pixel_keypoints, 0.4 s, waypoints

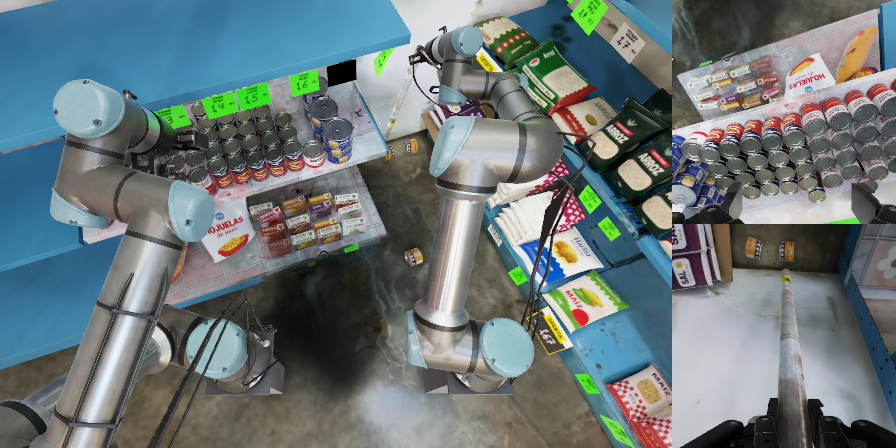R 268 -541 1291, -23 -25 94, -93 35 -13, 28. L -324 -158 824, 0 -2 100, -100 3 0, 88. Camera 1589, -2 -45 -89

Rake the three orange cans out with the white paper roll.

R594255533581262529575264532
